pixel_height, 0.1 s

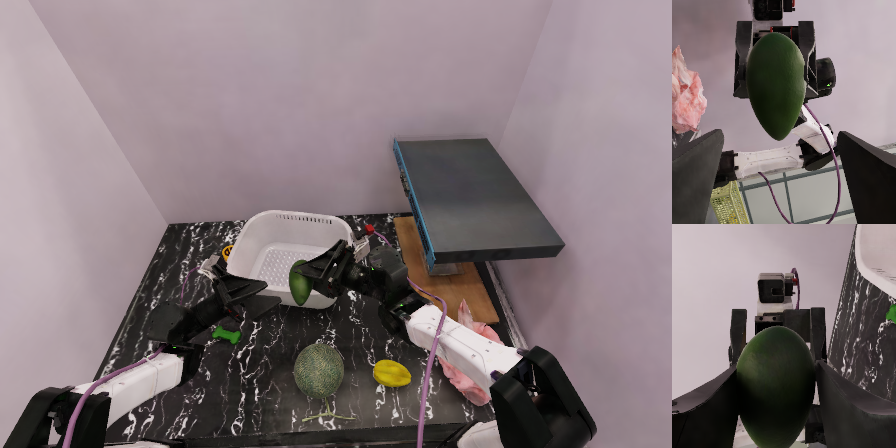R -86 563 388, -88 5 48, 13 98 14, 52. L -163 578 348, 84 -19 51, -13 -98 -15, 84. Camera 856, -2 73 69, 100 3 0

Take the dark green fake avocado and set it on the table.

R304271295500500500460 L272291280500500500501
